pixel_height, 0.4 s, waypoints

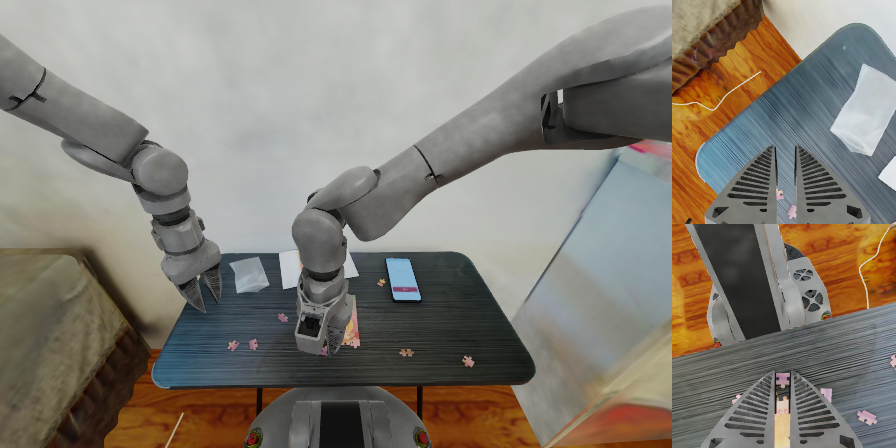R -16 558 309, 0 100 0, -97 0 22, 17. L -285 516 396, 0 100 0, 63 0 77, 24. Base. Camera 576, 1 59 81, 100 -1 0

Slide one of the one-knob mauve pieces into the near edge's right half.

R339345027499483499498 L209302059499499500499 B500500501
